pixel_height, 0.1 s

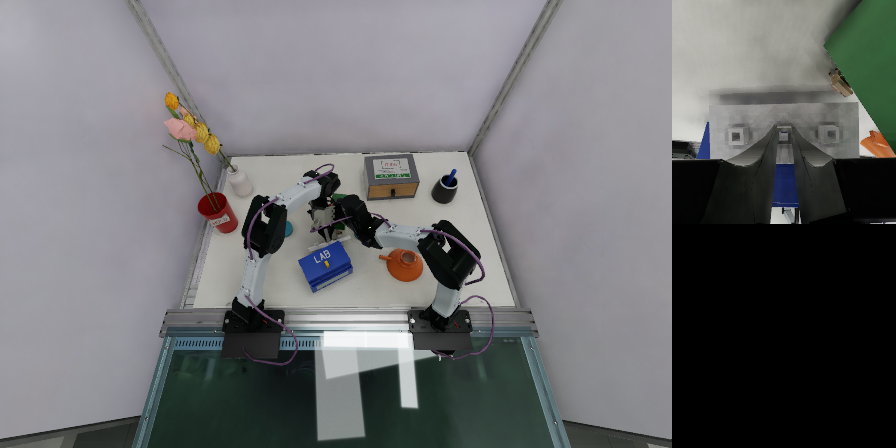R -19 818 565, -55 38 74, -8 86 -50, 3. L -64 909 465, 5 98 -18, 94 1 34, 16. Camera 962, -3 87 50, 100 3 0

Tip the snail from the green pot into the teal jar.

R338200144503502501497 L327240029499499504484
